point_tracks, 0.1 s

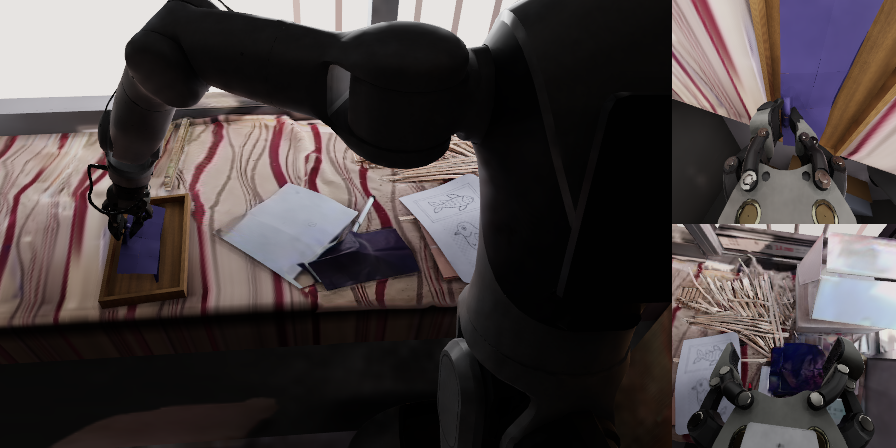R 516 -249 1074, -19 -13 97, 97 -17 17, 121. L -433 17 1019, -32 71 63, 93 11 34, 8. Camera 795, 0 -71 -71
0: (612.6, 104.2, 0.958)
1: (543.1, 114.1, 1.063)
2: (600.4, 105.8, 1.086)
10: (130.3, 188.3, 0.944)
11: (134.7, 232.7, 1.024)
12: (119.9, 231.2, 1.014)

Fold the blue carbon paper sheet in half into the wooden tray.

10: (134.1, 191.4, 0.948)
11: (136.3, 235.2, 1.027)
12: (125.9, 234.2, 1.020)
